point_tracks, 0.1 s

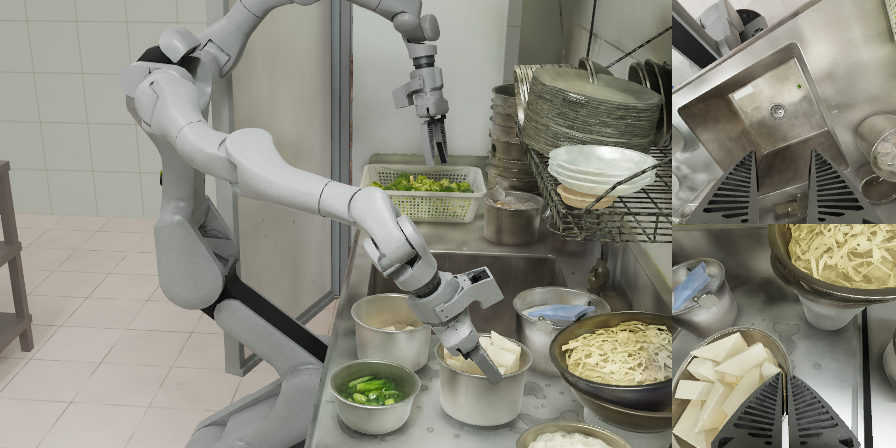R 279 265 1403, 55 70 46, 16 46 -87, 4. L 265 -168 2087, 15 98 13, 53 -19 83, 69. Camera 851, 0 -94 -34
0: (462.3, 331.7, 1.347)
1: (492.4, 370.8, 1.413)
2: (496.9, 379.2, 1.392)
10: (430.8, 114.1, 2.072)
11: (444.3, 157.8, 2.124)
12: (429.8, 162.1, 2.051)

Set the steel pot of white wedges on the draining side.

0: (461.5, 340.6, 1.355)
1: (491.4, 379.8, 1.420)
2: (495.2, 387.0, 1.403)
10: (430.9, 114.1, 2.072)
11: (444.7, 157.7, 2.125)
12: (429.7, 162.2, 2.049)
